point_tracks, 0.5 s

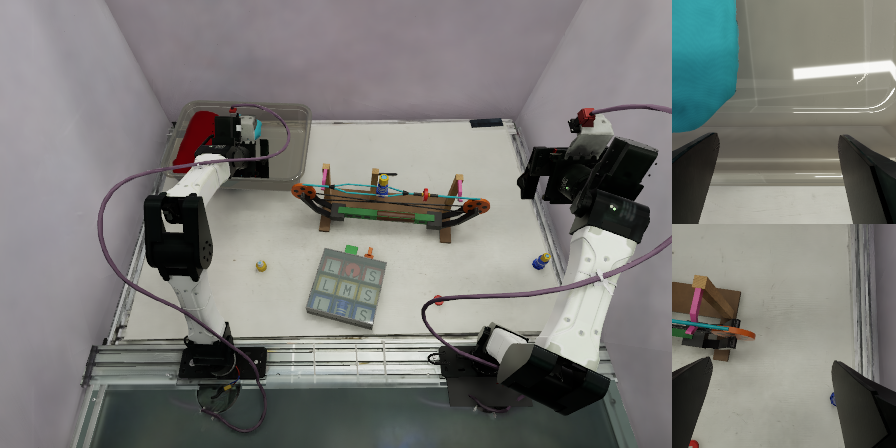R 417 -90 764, 0 -49 87, 100 -1 -1, 82. L -242 -151 1071, 7 -19 98, 100 5 -6, 81. Camera 944, -2 -50 -86
0: (576.9, 205.7, 0.659)
1: (518.3, 179.3, 0.764)
2: (569.4, 178.5, 0.763)
10: (236.3, 172.5, 0.954)
11: (267.8, 171.0, 1.068)
12: (232.4, 169.4, 1.074)

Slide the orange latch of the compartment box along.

0: (576.9, 205.7, 0.659)
1: (518.2, 179.3, 0.764)
2: (569.3, 178.5, 0.763)
10: (233.5, 176.9, 0.950)
11: (264.8, 177.0, 1.067)
12: (228.8, 175.2, 1.071)
